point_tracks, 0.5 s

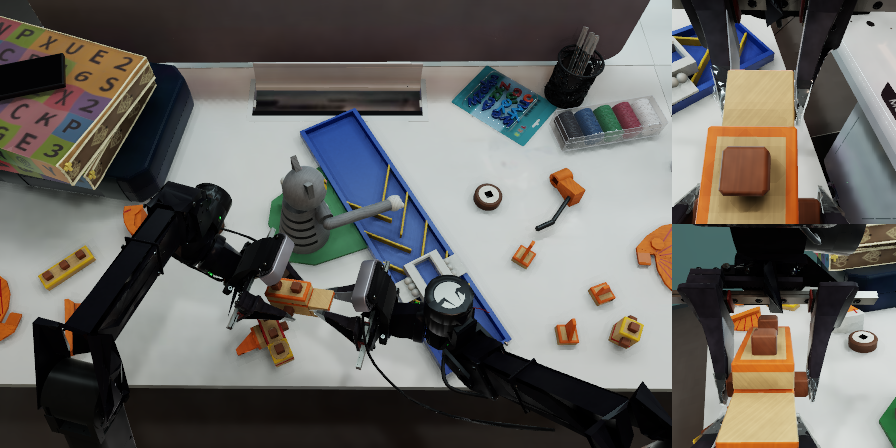R -14 115 815, -95 -16 26, 28 -78 56, 31. L -64 112 836, 81 51 30, -28 78 -56, 54. Camera 938, -2 -47 -88
0: (408.1, 319.8, 0.784)
1: (321.2, 318.4, 0.801)
2: (331.4, 288.2, 0.829)
10: (222.8, 259.9, 0.801)
11: (284.7, 320.9, 0.816)
12: (300.9, 278.5, 0.857)

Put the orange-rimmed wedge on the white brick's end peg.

0: (415.5, 316.9, 0.768)
1: (330.7, 305.9, 0.798)
2: (334.9, 293.9, 0.809)
10: (222.3, 259.6, 0.802)
11: (288.3, 308.3, 0.830)
12: (295.4, 289.7, 0.848)
